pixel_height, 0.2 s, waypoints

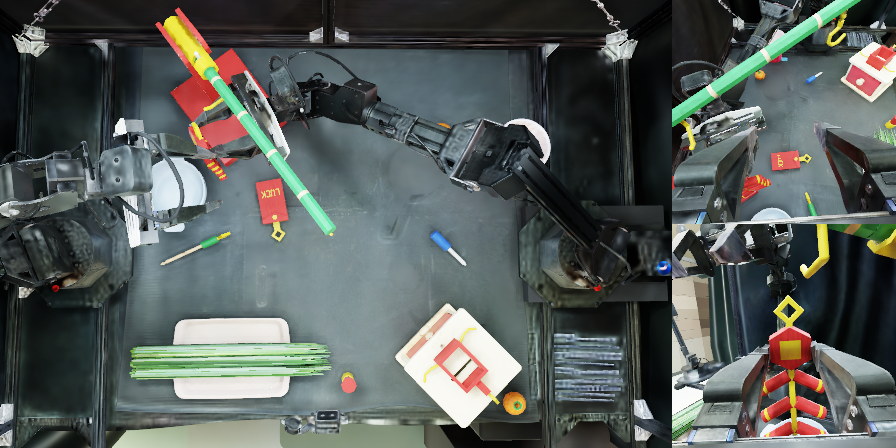R -182 757 178, -80 -43 -42, -48 5 87, 38. L -151 663 101, 86 50 12, 14 1 -99, 56. Camera 1005, 2 100 6, 100 -2 0

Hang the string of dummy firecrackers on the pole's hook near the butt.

R196132275499504506462 L210180342500500500501
